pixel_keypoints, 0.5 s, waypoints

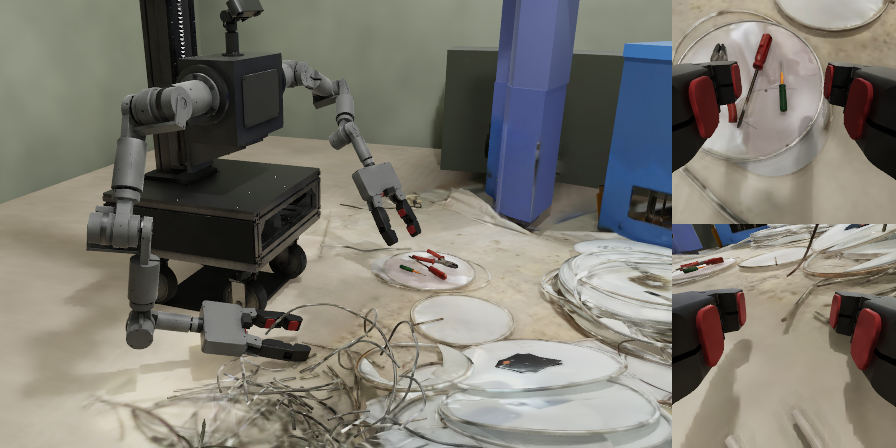R -105 328 1761, 92 18 34, 21 50 -84, 106. L 249 45 2227, 42 90 -16, -76 25 -60, 106. Camera 952, 0 -94 -34

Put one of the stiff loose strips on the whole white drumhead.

R420657507455645507463684513 L552475498554525497579512497
